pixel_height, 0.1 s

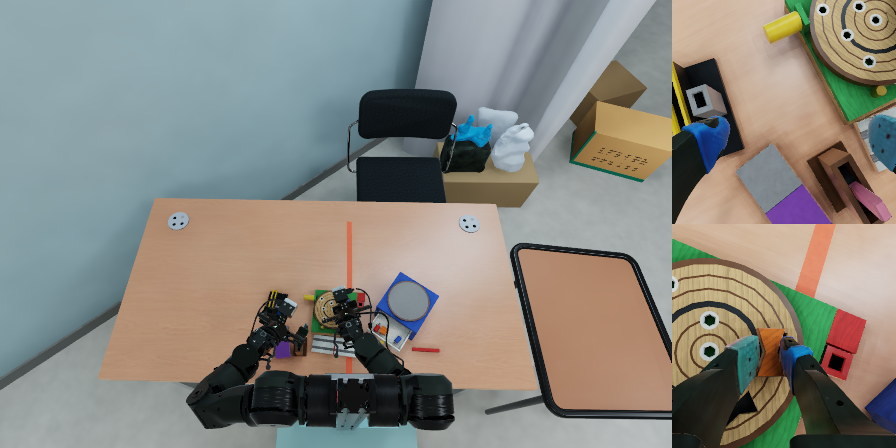R 25 1262 424, -7 74 67, 95 -15 27, 12. L -145 1221 359, 33 76 56, 86 0 -51, 88. Camera 1320, 0 86 51, 100 0 0

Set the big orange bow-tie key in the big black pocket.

R345305056500500500488 L293319099500500500500
